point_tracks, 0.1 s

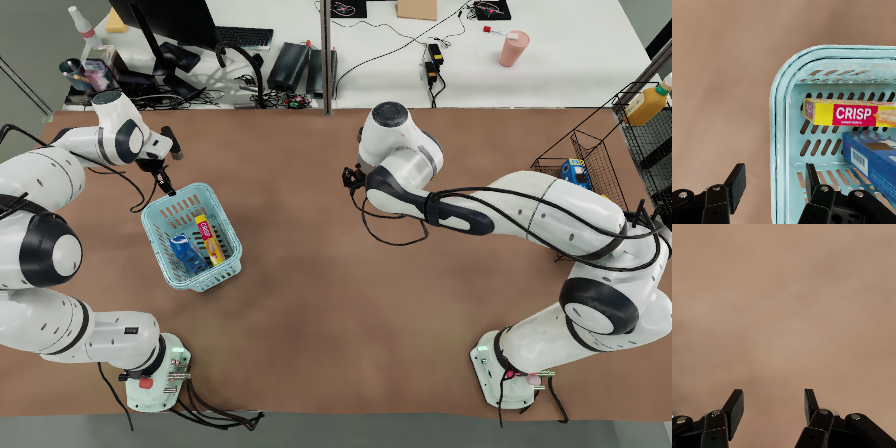R 78 -79 1060, -8 38 92, 95 30 -4, 56. L -530 -117 1218, 6 54 84, 51 71 -49, 56. Camera 1258, 0 -44 -90
0: (371.4, 173.5, 0.950)
1: (351.0, 191.4, 1.061)
2: (377.2, 199.4, 1.059)
10: (151.5, 161.8, 1.117)
11: (172.8, 195.3, 1.199)
12: (165.7, 179.5, 1.237)

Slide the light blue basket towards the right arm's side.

0: (371.4, 173.5, 0.950)
1: (351.0, 191.3, 1.061)
2: (377.2, 199.3, 1.059)
10: (152.6, 163.5, 1.122)
11: (173.7, 196.6, 1.205)
12: (166.6, 181.0, 1.242)
